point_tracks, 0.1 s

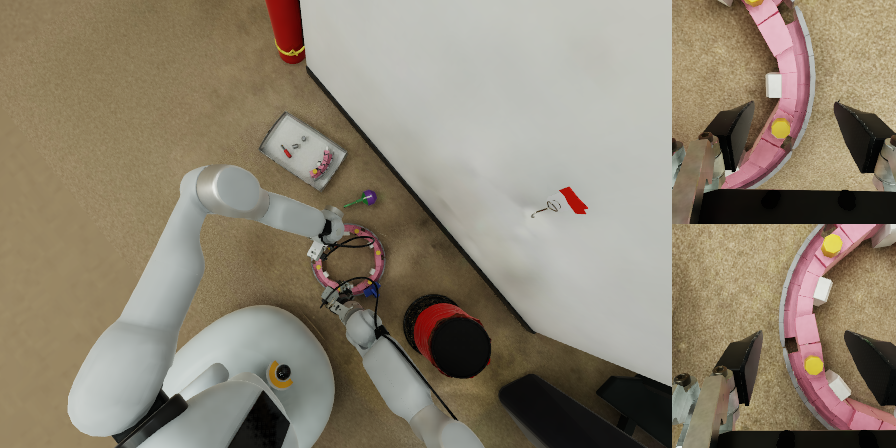R -13 233 1167, -31 -17 94, 58 -81 4, 65. L -54 69 1190, -9 20 98, -89 -46 1, 65. Camera 1267, 0 -6 -100
0: (343.4, 302.3, 1.055)
1: (325.4, 298.8, 1.165)
2: (339.2, 279.3, 1.169)
10: (323.0, 237.6, 1.073)
11: (311.0, 237.4, 1.190)
12: (331.6, 248.2, 1.189)

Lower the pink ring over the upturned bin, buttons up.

0: (345.7, 302.3, 1.051)
1: (327.9, 300.5, 1.162)
2: (340.3, 279.7, 1.166)
10: (323.5, 237.3, 1.071)
11: (311.4, 237.1, 1.189)
12: (332.3, 247.9, 1.188)
